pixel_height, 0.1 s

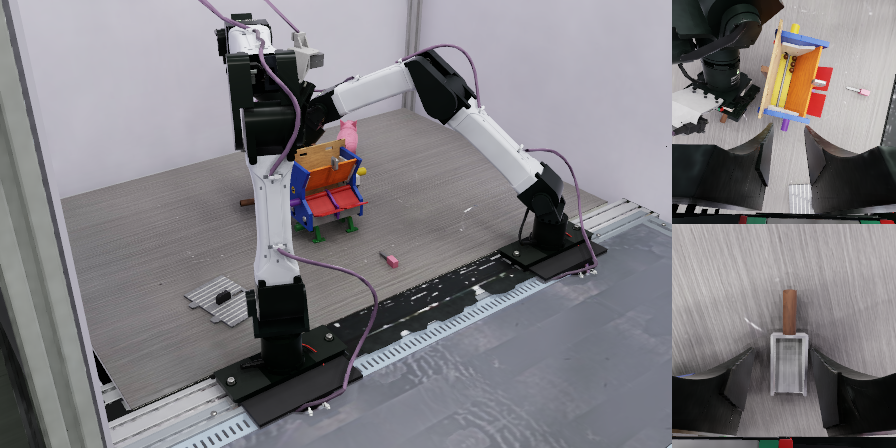R -140 726 1349, -64 72 -26, -35 2 94, 61. L -74 521 1232, 53 69 50, 69 -2 -72, 35. Camera 745, 0 50 86, 100 0 0

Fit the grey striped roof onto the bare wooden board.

R278184053502500502501 L295134224500500500501
